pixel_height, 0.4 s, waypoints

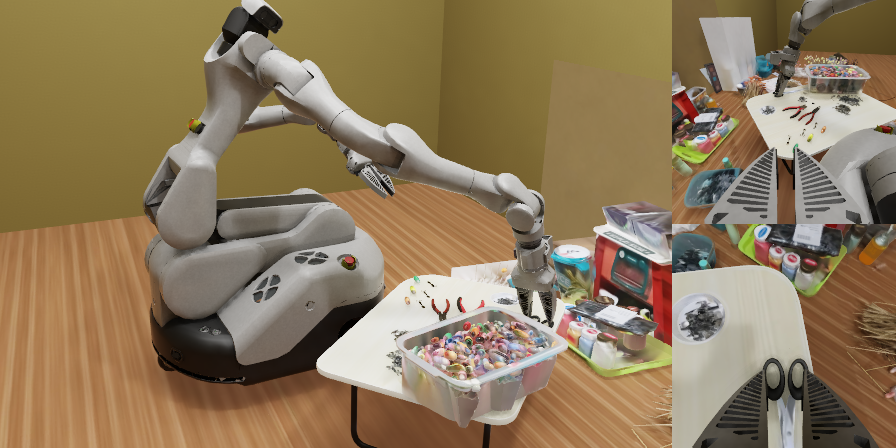R 523 873 1694, 24 95 21, 82 -8 -57, 47. L 155 672 2117, 52 53 -67, -79 0 -61, 21. Base. Head -54 47. Camera 895, 0 34 94, 100 0 0

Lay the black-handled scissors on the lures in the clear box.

R539317021500500500455 L387192223500500500501 B500500500
